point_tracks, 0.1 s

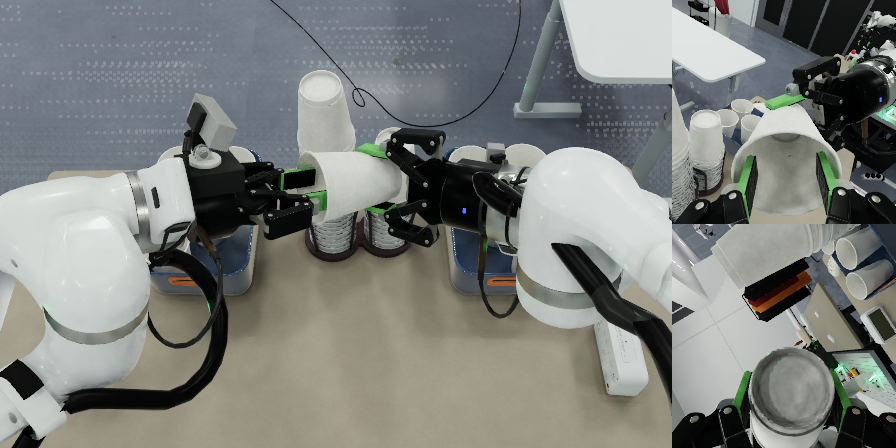R 37 -59 812, -85 -21 47, 1 91 42, 68. L -21 -43 776, 88 -17 44, 47 49 -73, 57. Camera 1058, -2 -55 -83
0: (455.6, 195.2, 0.755)
1: (365.8, 142.9, 0.793)
2: (364.9, 209.1, 0.830)
10: (222.7, 204.0, 0.723)
11: (333.5, 203.3, 0.748)
12: (304.9, 174.2, 0.804)

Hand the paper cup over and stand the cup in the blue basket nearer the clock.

0: (455.9, 194.9, 0.755)
1: (366.1, 142.9, 0.794)
2: (365.3, 208.9, 0.831)
10: (231.7, 201.9, 0.728)
11: (341.5, 200.7, 0.753)
12: (312.3, 171.9, 0.809)
